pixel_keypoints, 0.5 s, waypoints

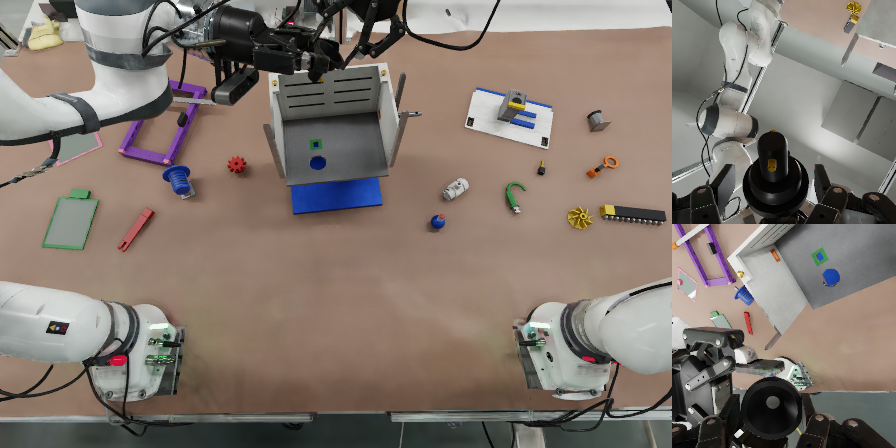R -6 -264 526, -59 51 63, 78 56 28, 52. L -8 -259 530, 97 23 -6, 20 -66 72, 66. Camera 935, -1 -35 -94

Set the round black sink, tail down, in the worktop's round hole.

R549135500488230511504252490 L365207517446225517427252532
